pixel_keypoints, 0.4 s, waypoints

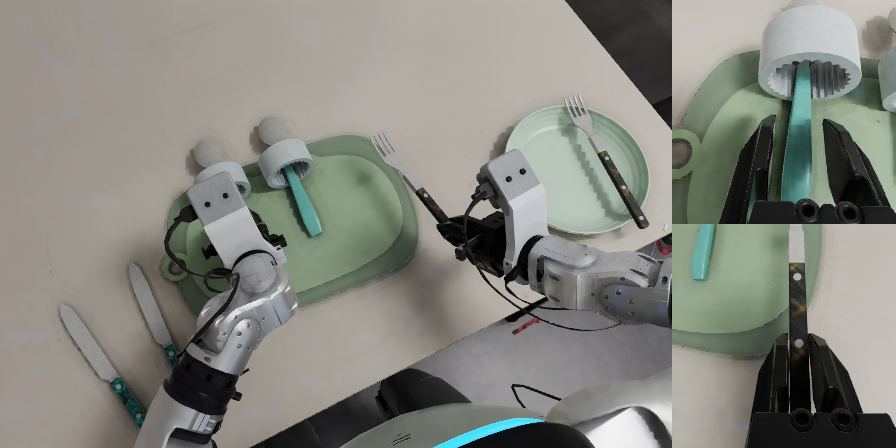R 137 2 650, -54 -28 79, 81 -41 41, 12. L -132 -7 685, -35 -46 82, 91 -39 17, 30. Camera 675, 0 -37 -93

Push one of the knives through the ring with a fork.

R567637476491586478504574472 L379721380376609401333647396
